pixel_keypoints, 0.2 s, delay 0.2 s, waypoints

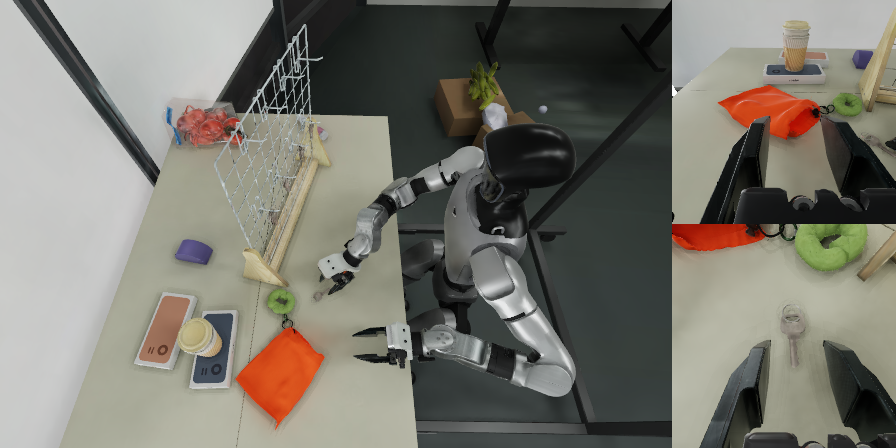R -24 164 889, -58 70 42, -56 -71 42, 36. L 47 256 711, -98 9 15, 0 -85 52, 36. Camera 885, 0 -52 -85

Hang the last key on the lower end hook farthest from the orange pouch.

R517551503497609501483581504 L579676501521658503522703498
